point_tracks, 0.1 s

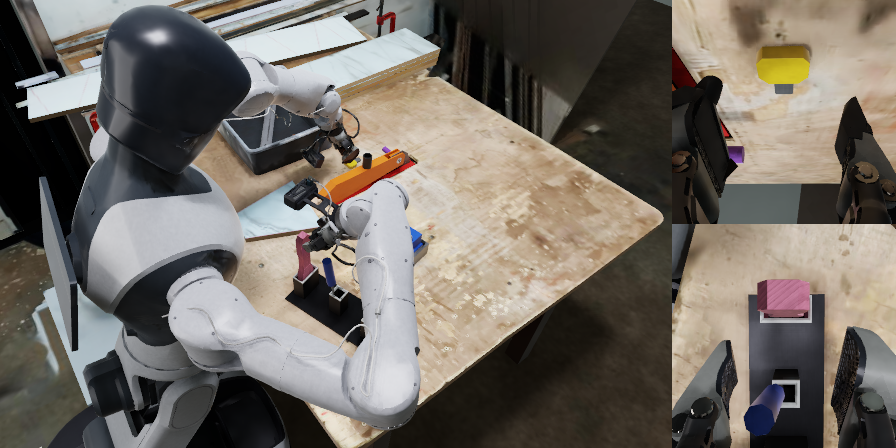R -45 33 1100, -50 25 83, 60 -59 54, 58. L 26 -220 1547, 28 49 83, -60 -59 55, 60. Camera 1037, 0 -69 -73
0: (343.8, 225.8, 1.000)
1: (304.1, 250.1, 1.079)
2: (326.4, 228.6, 1.121)
10: (333.5, 127.2, 1.448)
11: (336.6, 145.9, 1.569)
12: (352.5, 159.2, 1.525)

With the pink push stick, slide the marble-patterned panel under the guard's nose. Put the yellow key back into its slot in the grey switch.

0: (337.8, 228.3, 1.017)
1: (298.9, 252.3, 1.095)
2: (321.0, 231.0, 1.137)
10: (334.9, 132.5, 1.465)
11: (337.8, 150.8, 1.586)
12: (353.6, 164.1, 1.542)
